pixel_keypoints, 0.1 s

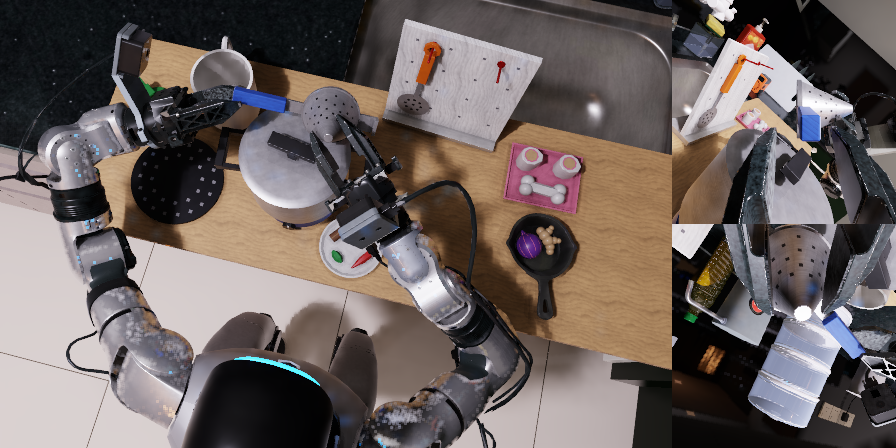R -8 -104 652, -55 -83 -12, -80 48 35, 32. L -119 -146 683, 96 -22 -17, -2 55 -84, 35. Camera 848, 0 -25 -97

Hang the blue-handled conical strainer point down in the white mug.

R550493499500355506486369489 L318351494407327493414301493
